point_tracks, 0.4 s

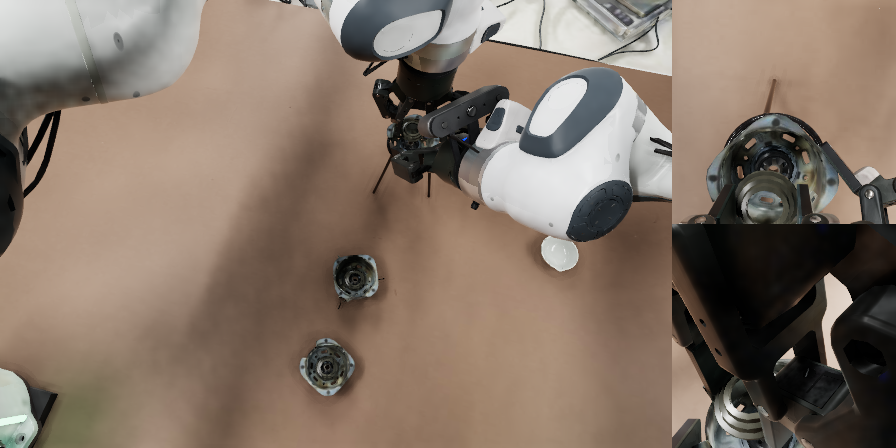R 134 -135 722, -36 -36 86, 88 -43 18, 77. L 124 -154 691, 3 36 93, 98 18 -10, 39. Camera 757, 0 -39 -92
0: (459.1, 160.0, 0.618)
1: (391.1, 155.2, 0.713)
2: (440.2, 132.2, 0.731)
10: (425.1, 77.2, 0.579)
11: (431.4, 130.9, 0.688)
12: (395.0, 125.2, 0.694)

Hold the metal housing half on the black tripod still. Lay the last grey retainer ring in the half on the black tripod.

0: (459.1, 160.1, 0.618)
1: (394.6, 153.7, 0.714)
2: (436.9, 133.8, 0.730)
10: (424.5, 78.5, 0.586)
11: (420.3, 129.3, 0.697)
12: (408.0, 127.5, 0.699)
